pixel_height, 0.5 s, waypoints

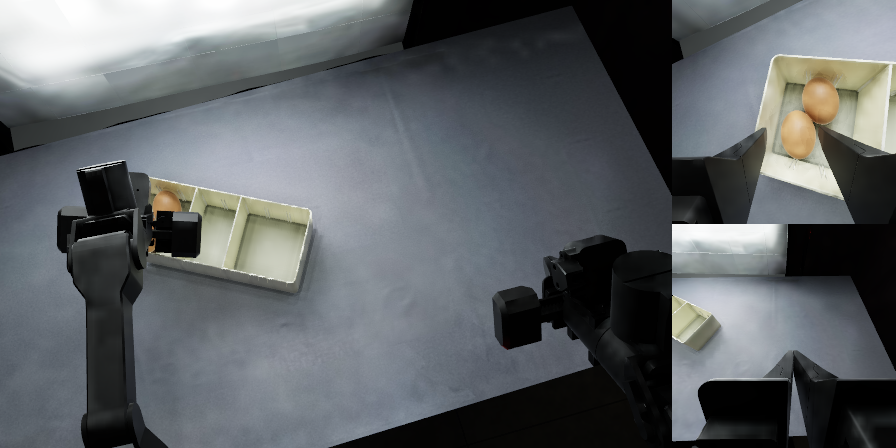R 241 699 198, -18 67 72, 97 -1 25, 0. L -293 897 317, -19 86 48, 98 20 2, 47. Camera 974, 0 94 33, 100 0 0

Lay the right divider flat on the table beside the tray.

R551266275 L133220098504500501501
